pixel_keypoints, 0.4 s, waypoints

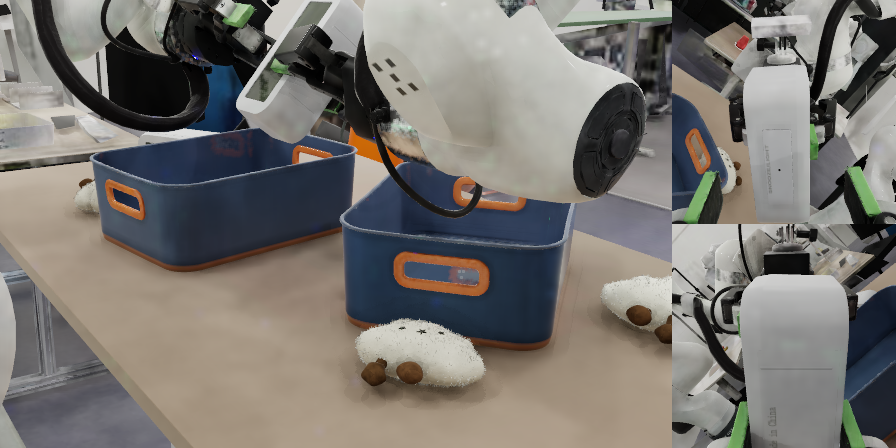R -27 -127 777, -54 -24 80, 65 49 58, 47. L -58 -175 852, 52 27 -81, -64 -50 -58, 73. Camera 327, 1 -95 -30

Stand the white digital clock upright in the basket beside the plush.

R548312500460272515480300485 L414224455435192447505288453
